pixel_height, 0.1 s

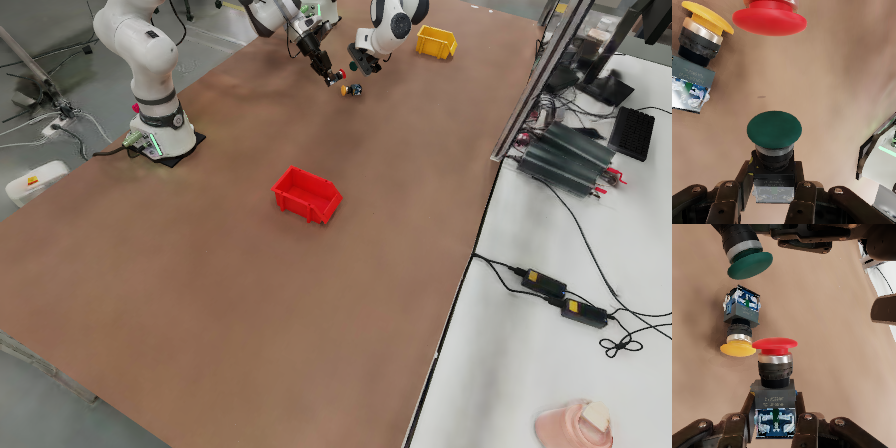R 30 783 1263, 61 65 -46, 28 -72 -63, 34. L 149 772 1375, -23 72 66, -62 -63 47, 37. Camera 865, 5 80 60, 100 -6 0

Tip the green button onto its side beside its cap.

R330081079516510501466 L362060087494485508463
